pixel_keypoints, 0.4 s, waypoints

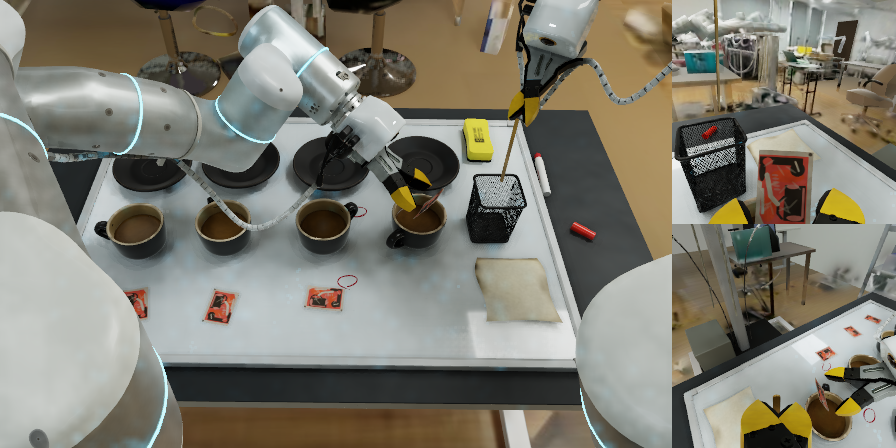R 270 -147 847, -41 91 8, -83 -41 37, 4. L 149 -41 952, 75 66 3, -53 64 -56, 45. Camera 831, 1 -64 -77

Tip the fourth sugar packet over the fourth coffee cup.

R714243500685357501672351499 L565417449589525475609498466
